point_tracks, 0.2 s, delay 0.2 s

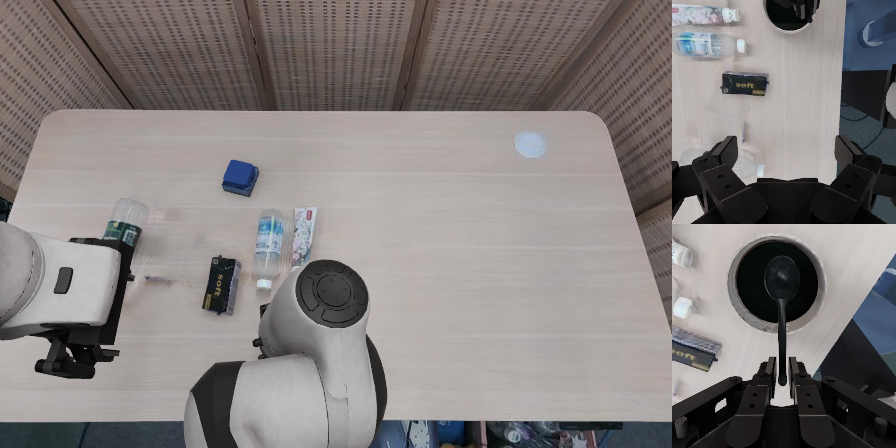R -103 208 626, -31 45 84, 36 87 -33, 12. L -272 112 479, 1 36 93, -1 93 -36, 85. Camera 808, 0 -37 -93
0: (287.2, 337.5, 0.525)
1: (269.4, 342.8, 0.632)
2: (275.4, 362.1, 0.621)
10: (49.5, 295.8, 0.368)
11: (107.7, 358.9, 0.460)
12: (126.0, 272.9, 0.498)

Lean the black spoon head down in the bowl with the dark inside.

0: (283.0, 334.7, 0.532)
1: (265.7, 345.9, 0.634)
2: (269.4, 357.9, 0.627)
